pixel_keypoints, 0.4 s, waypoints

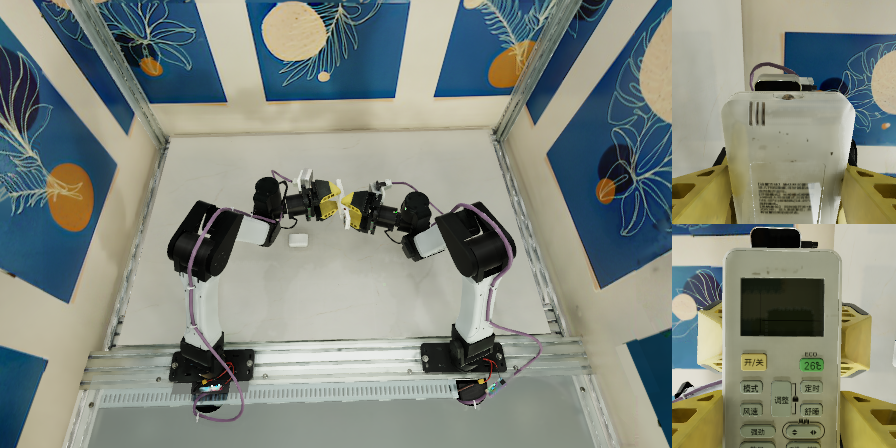R 23 -42 962, -97 -22 12, -1 51 86, 54. L 2 -69 978, 98 -18 12, 0 -53 -85, 53. Camera 956, -1 -51 -86

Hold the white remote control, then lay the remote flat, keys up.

R554491500509471519508481482 L456473500501446493501476507
